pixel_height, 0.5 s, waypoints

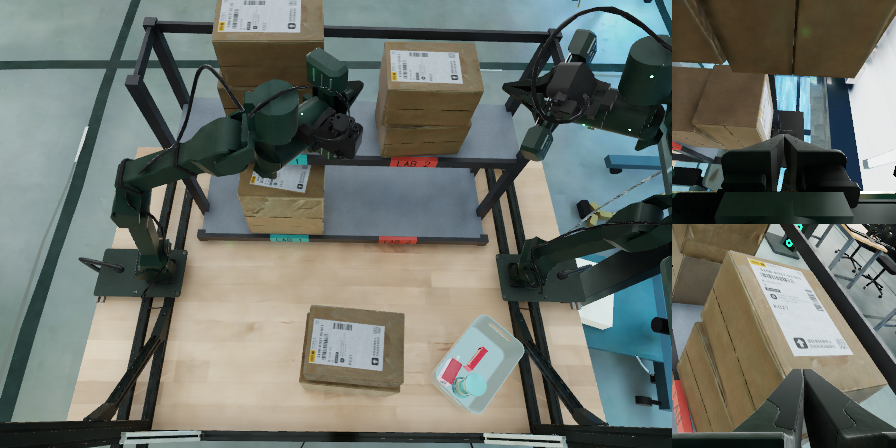R 292 490 475, -74 34 58, 38 -50 78, 0. L 45 498 480, 69 6 73, 1 -100 7, 0. Camera 1028, 2 90 43, 100 -3 0

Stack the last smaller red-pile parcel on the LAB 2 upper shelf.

R520092559509500506500 L349089550502503501500
